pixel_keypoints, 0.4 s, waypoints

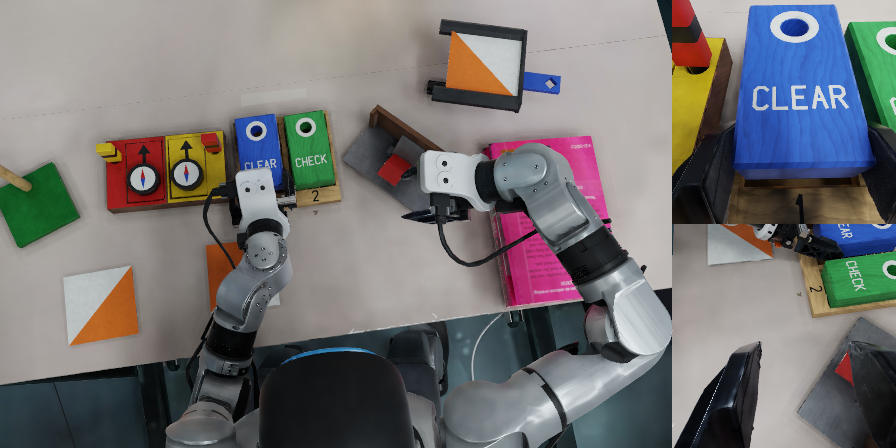R 93 -34 807, -76 11 64, 2 -98 20, 46. L -108 -72 929, -12 -74 66, 99 -14 1, 60. Camera 921, 0 -23 -97

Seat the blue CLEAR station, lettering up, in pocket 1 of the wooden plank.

R658438500572501500572421501 L432521512450428513406436513
